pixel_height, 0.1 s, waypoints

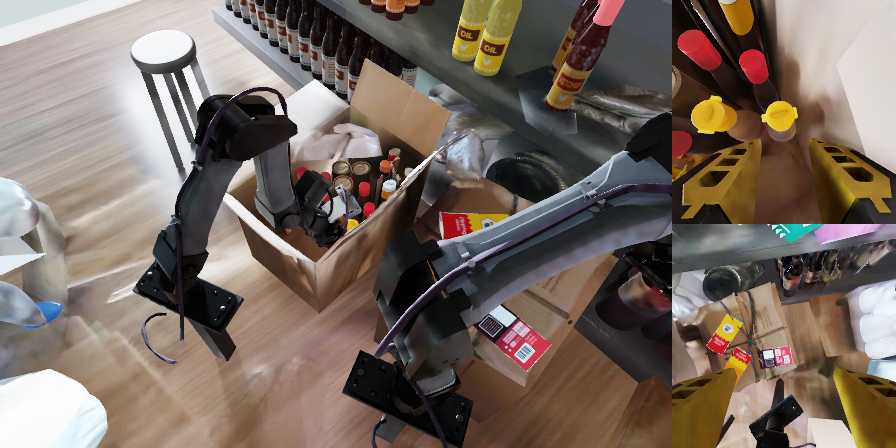R 379 442 269, 42 87 24, 49 0 -87, 93. L 13 851 585, 60 75 26, 40 0 -92, 44. Camera 1094, 0 82 58, 100 0 0

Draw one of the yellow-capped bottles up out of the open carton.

R638253651500499500500 L342230236501499500499
